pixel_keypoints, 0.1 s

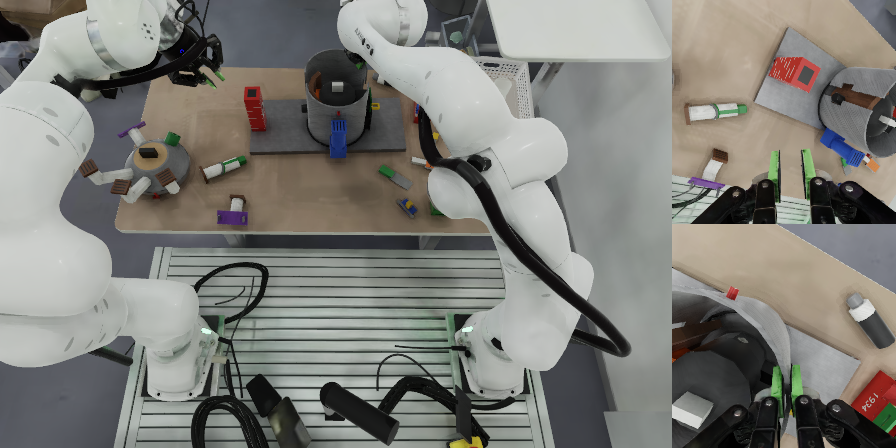R 69 -444 1123, -16 21 96, 84 -48 24, 5. L -277 -331 931, 27 19 94, 79 -61 -10, 18. Camera 1009, 2 -42 -91

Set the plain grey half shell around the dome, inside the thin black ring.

R537220502523264503529261501 L347238500385278500375291500
